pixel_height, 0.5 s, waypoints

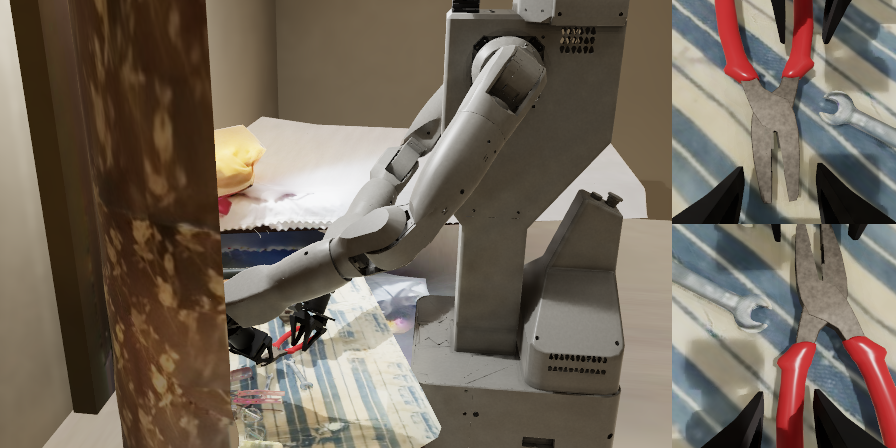R -90 909 1613, -36 83 -43, -76 0 64, 31. L -176 897 1537, 40 79 47, 77 -1 -64, 45. Camera 923, 0 34 94, 100 0 0

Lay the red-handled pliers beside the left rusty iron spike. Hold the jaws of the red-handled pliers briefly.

R299344015500500500469 L262357020500500501466
